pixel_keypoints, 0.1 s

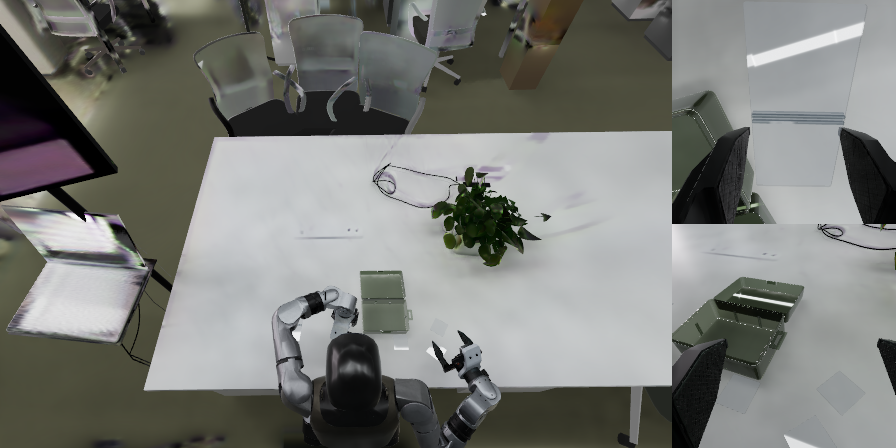R 329 341 980, -35 -60 72, 94 -27 23, 82. L 26 332 1111, -1 56 83, -96 -24 16, 50. Camera 1192, -2 -55 -83

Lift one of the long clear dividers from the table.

R636728500 L509628497500641498517650498
